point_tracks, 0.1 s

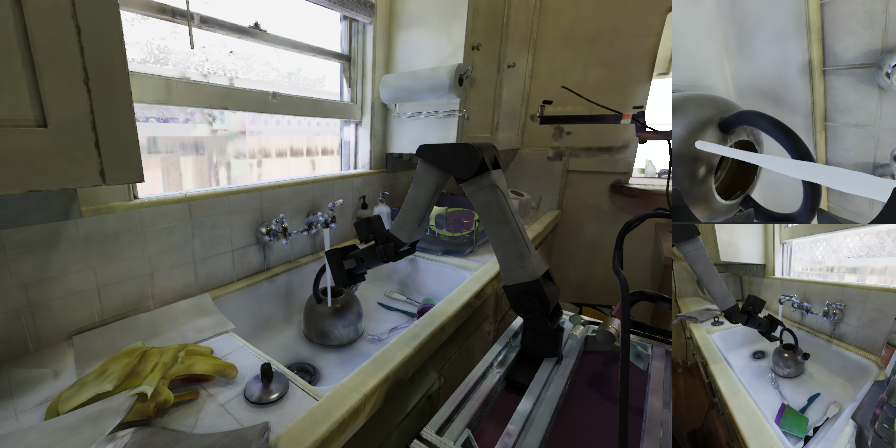R 19 129 959, -66 34 67, -31 -94 17, 54. Camera 408, 0 -97 -25
0: (373.0, 257.3, 0.878)
1: (346.6, 280.9, 0.952)
2: (338.6, 256.3, 0.965)

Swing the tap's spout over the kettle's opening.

0: (379.8, 248.0, 0.849)
1: (349.3, 270.4, 0.923)
2: (344.7, 244.4, 0.939)
